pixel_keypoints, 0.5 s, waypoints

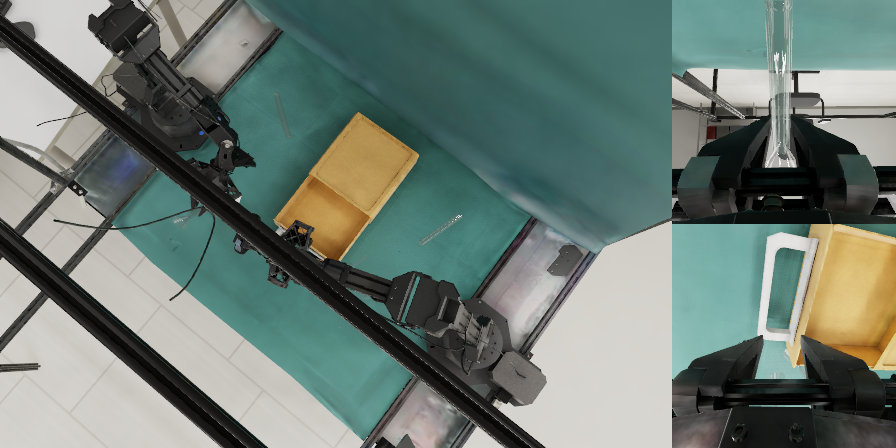R -92 72 1393, 10 6 99, 42 -91 2, 36. L -328 -35 1414, -44 72 54, 80 58 -12, 16. Camera 1509, 0 -21 -98

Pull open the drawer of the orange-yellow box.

R487526480489546480495515482 L383417485369478486362471484
